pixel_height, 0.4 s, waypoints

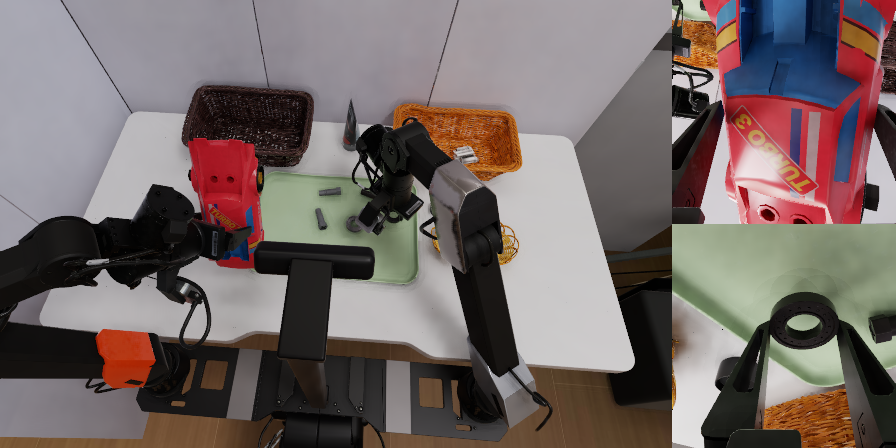R 134 753 453, 10 99 9, -72 1 70, 39. L -185 574 322, 37 67 65, -92 17 35, 90. Camera 799, 0 87 49, 100 -1 0

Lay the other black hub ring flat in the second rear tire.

R372216081493520545488 L224224225500500500460
